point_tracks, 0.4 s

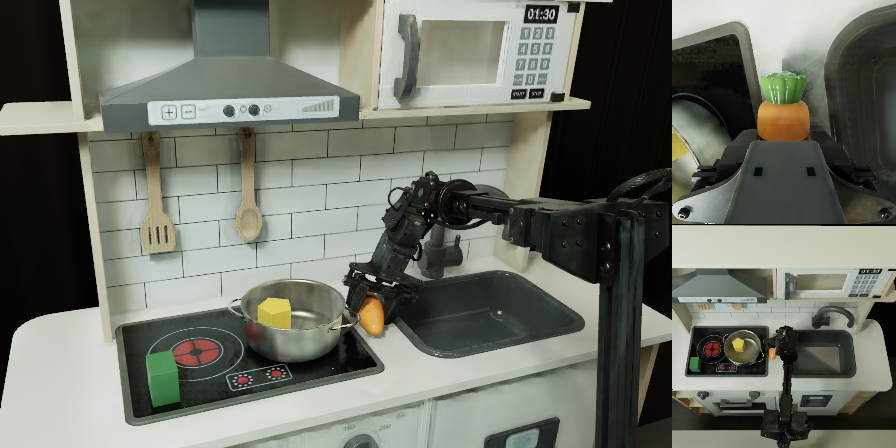R 44 106 746, -36 85 37, 92 25 31, 36. Camera 391, 3 -93 -37
0: (410.7, 226.9, 0.701)
1: (350.8, 304.2, 0.737)
2: (391.1, 313.6, 0.754)

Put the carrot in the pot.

0: (411.3, 184.2, 0.675)
1: (354.5, 267.6, 0.714)
2: (386.4, 275.2, 0.728)
